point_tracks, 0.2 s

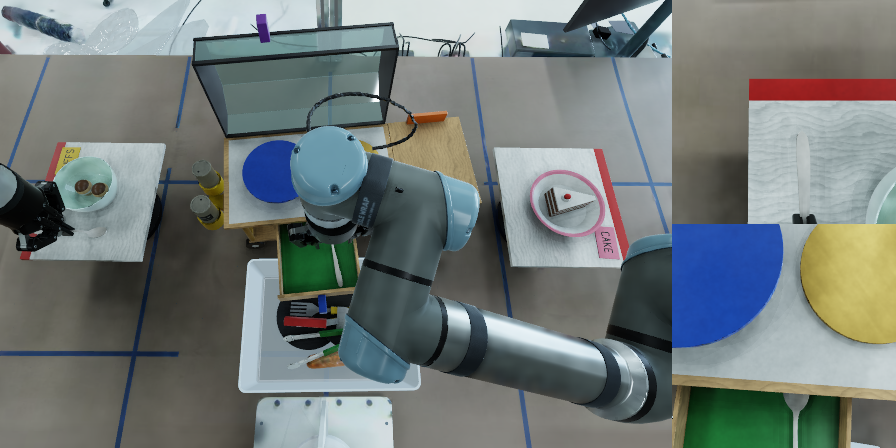R -6 27 658, -1 28 96, 98 -17 6, 56. L -513 11 694, -7 35 93, 1 -94 35, 6. Camera 811, 0 -35 -94
0: (332.8, 219.5, 0.543)
1: (312.1, 242.9, 0.656)
2: (353.7, 235.6, 0.660)
10: (17.2, 204.5, 0.582)
11: (66.2, 223.4, 0.699)
12: (62.5, 236.2, 0.690)

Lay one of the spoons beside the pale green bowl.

0: (333.1, 220.1, 0.548)
1: (322.1, 242.0, 0.662)
2: (344.1, 238.1, 0.664)
10: (17.2, 204.4, 0.582)
11: (65.8, 224.7, 0.698)
12: (62.9, 234.9, 0.691)
